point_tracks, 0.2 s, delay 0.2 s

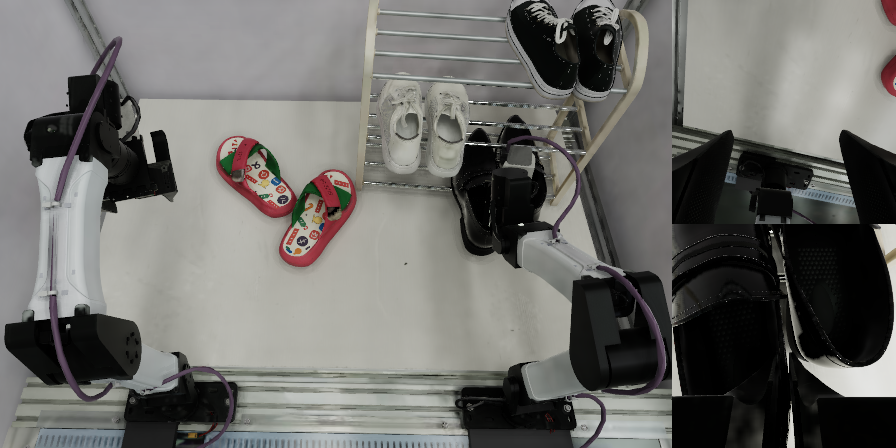R 345 -34 1026, 28 -39 88, 96 13 -25, 7. L -326 -44 827, -11 10 99, 97 -21 13, 86. Camera 975, 0 -50 -86
0: (503.3, 230.8, 0.921)
1: (495.6, 206.9, 1.029)
2: (509.1, 208.4, 1.023)
10: (117.9, 185.1, 0.709)
11: (173.0, 191.6, 0.834)
12: (108.4, 204.4, 0.820)

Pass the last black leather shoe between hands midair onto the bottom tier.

0: (503.8, 204.2, 0.936)
1: (495.0, 182.7, 1.044)
2: (504.9, 183.6, 1.040)
10: (118.0, 185.1, 0.709)
11: (173.3, 191.5, 0.834)
12: (108.2, 204.5, 0.820)
